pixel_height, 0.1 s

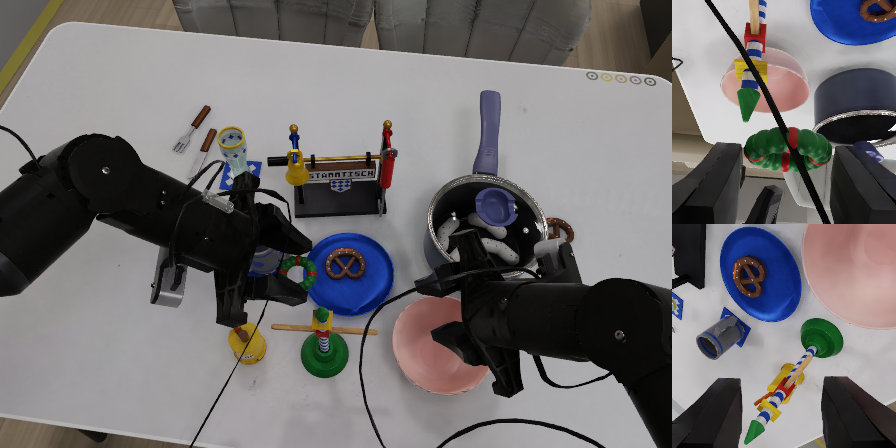R 106 496 182, -43 83 36, 29 50 -81, 37. L -42 476 217, 66 75 0, 0 -1 100, 42. Camera 698, 0 87 50, 100 0 0

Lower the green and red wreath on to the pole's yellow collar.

R441299202505501497501 L313279231501503500458
